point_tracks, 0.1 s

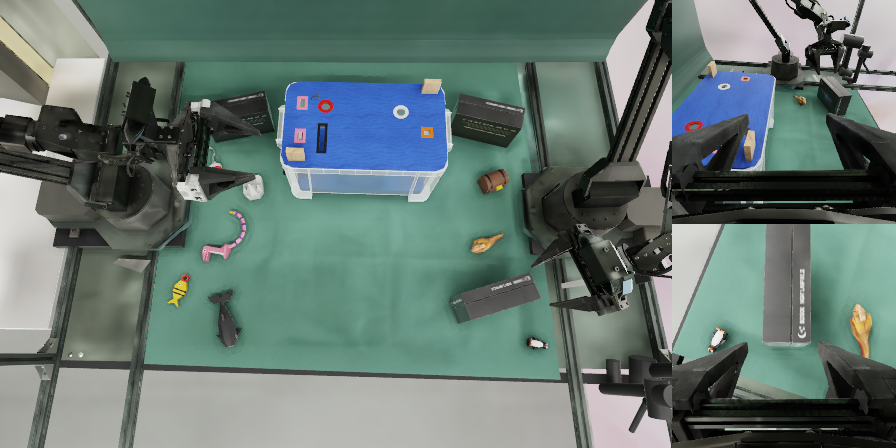R 384 109 762, -58 43 69, -30 -90 31, 69. L -138 -112 649, 100 2 5, 0 93 -37, 74. Camera 873, -1 -30 -95
0: (615.2, 259.0, 0.679)
1: (558.0, 307.2, 0.748)
2: (535.7, 260.9, 0.775)
10: (168.3, 149.4, 0.643)
11: (244.5, 178.5, 0.632)
12: (249.3, 126.4, 0.667)

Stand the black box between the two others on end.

0: (616.9, 258.4, 0.682)
1: (557.9, 305.0, 0.751)
2: (536.7, 259.2, 0.777)
